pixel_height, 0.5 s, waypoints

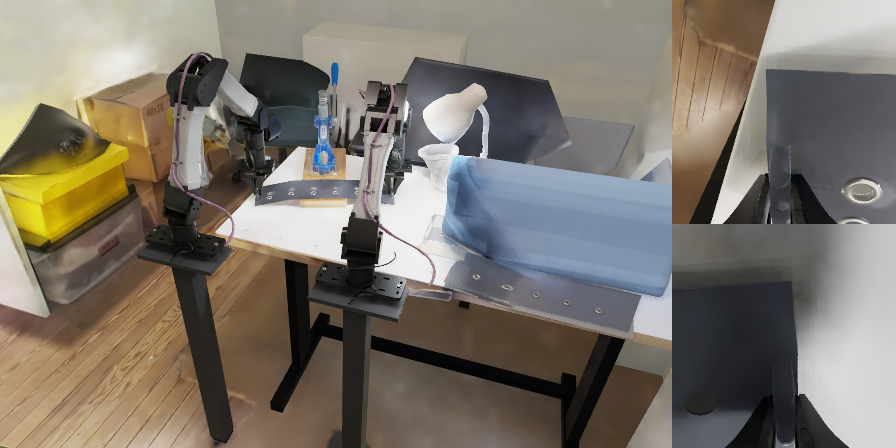R 165 792 1320, 2 100 0, 100 -2 -1, 9. L -234 793 1320, -2 100 -3, 100 2 -1, 9. Camera 816, 0 57 82, 100 0 0

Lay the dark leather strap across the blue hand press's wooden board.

R391191024498500503493 L258190023502500498493
